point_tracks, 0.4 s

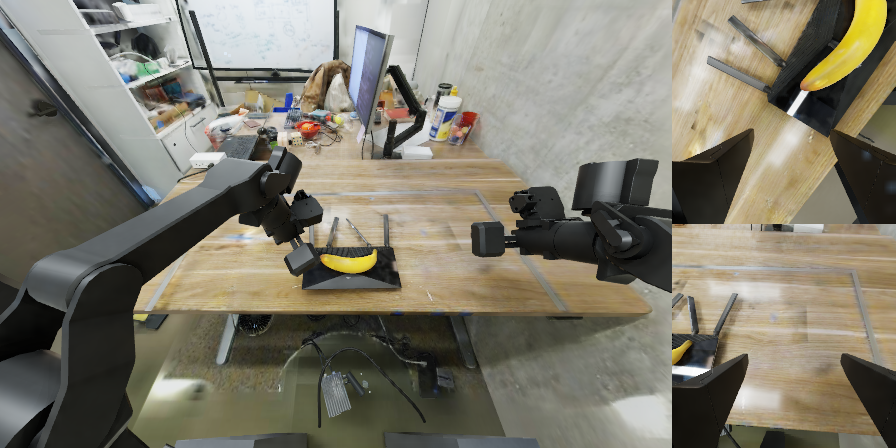R 339 23 453, -2 -2 100, 100 -5 2, 86. L -92 49 510, 15 45 88, 51 73 -46, 70. Camera 539, -1 -69 -72
0: (555.2, 240.0, 0.333)
1: (471.3, 236.0, 0.452)
2: (520.3, 233.3, 0.454)
10: (278.2, 221.3, 0.405)
11: (306.0, 259.5, 0.490)
12: (290.0, 230.5, 0.531)

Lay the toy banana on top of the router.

0: (555.1, 240.0, 0.333)
1: (471.1, 236.0, 0.452)
2: (520.3, 233.3, 0.454)
10: (201.5, 232.3, 0.361)
11: (260.8, 247.6, 0.468)
12: (224.0, 231.1, 0.487)
